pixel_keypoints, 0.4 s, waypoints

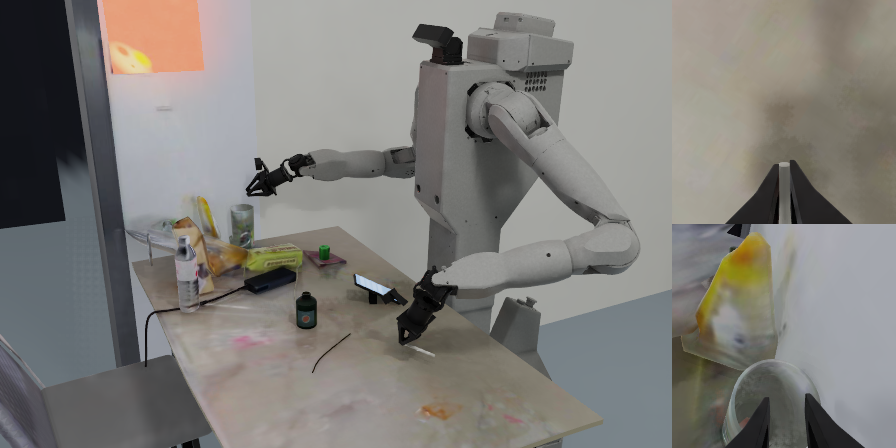R -315 -118 2393, -89 44 14, -19 -63 75, 21. L 176 305 1730, -34 74 57, 59 -31 75, 6. Camera 926, 0 -94 -34

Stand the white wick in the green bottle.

R455442478430476460424463467 L560594506535618513531622517
